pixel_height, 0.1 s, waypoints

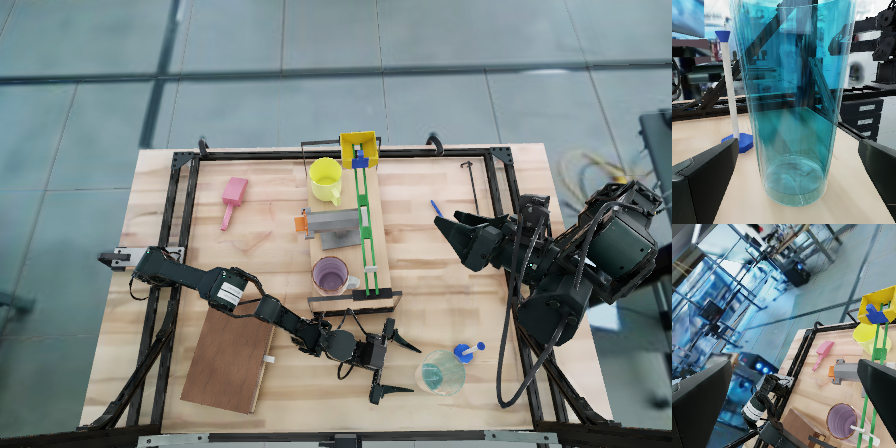R 164 560 251, -76 22 61, 56 70 44, 80. L 155 975 69, 97 1 -25, -25 3 -97, 80. Camera 1036, -2 92 40, 100 2 0

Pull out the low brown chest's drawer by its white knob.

R451220476500499500501 L408370065498500500501
